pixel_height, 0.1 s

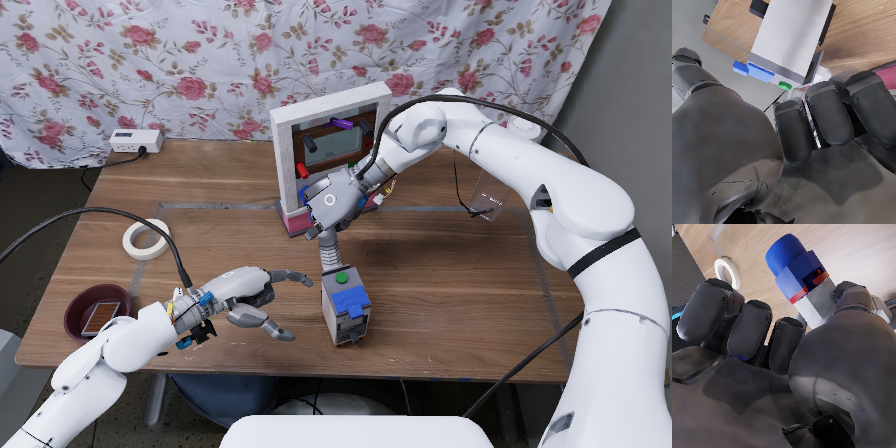R -7 745 532, -14 94 30, 95 4 31, 37, tips -41 -144 234, -38 -193 236, -13 -144 135, 8 -147 132, 29 -154 129. L -63 743 339, 68 71 -17, 25 -1 97, 92, tips -72 115 224, -75 225 222, -25 147 126, -5 153 128, 13 161 121. Camera 968, 1 81 59, 100 -2 0

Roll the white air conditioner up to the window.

R326229225500500500463t500500500i500501500m500500500 L301316229511512511503t500501500i500499500
